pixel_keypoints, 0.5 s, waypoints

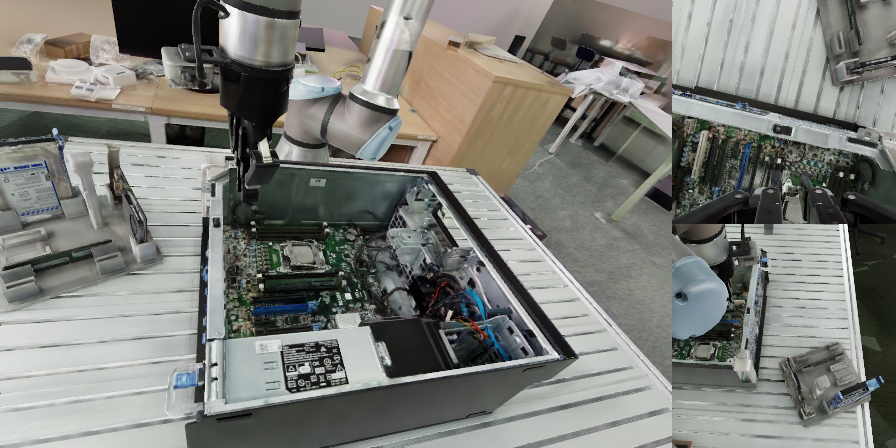R -119 -48 461, -23 74 64, -43 -66 61, 16. Camera 506, 23 -74 -63

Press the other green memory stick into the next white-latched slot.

R260125260287322301277297307
